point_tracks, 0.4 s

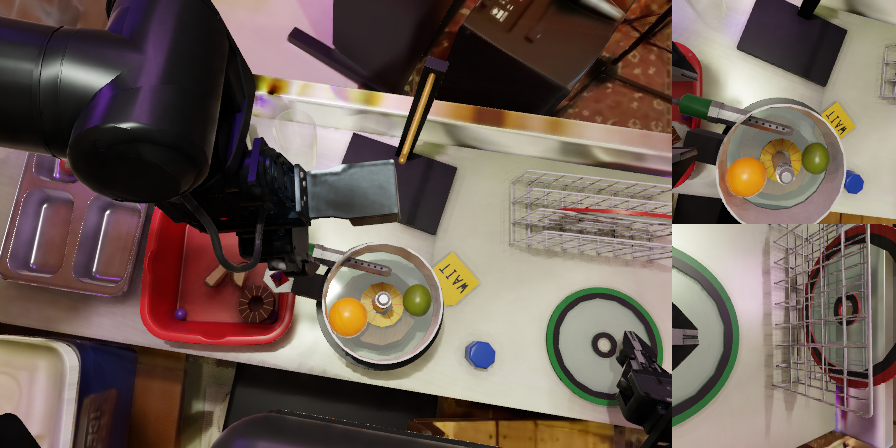R 429 177 712, 11 -53 84, 99 15 -4, 0. L -35 18 563, 25 23 94, 2 97 -25, 51. Camera 802, 0 -23 -97
0: (666.2, 415.2, 0.612)
1: (621.8, 343.5, 0.713)
2: (635.6, 345.6, 0.712)
10: (265.5, 213.2, 0.450)
11: (305.8, 269.5, 0.554)
12: (305.2, 210.1, 0.571)

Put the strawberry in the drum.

0: (666.1, 415.2, 0.612)
1: (621.7, 343.5, 0.713)
2: (635.5, 345.6, 0.712)
10: (179.2, 175.2, 0.482)
11: (223.2, 235.6, 0.589)
12: (224.9, 180.7, 0.606)
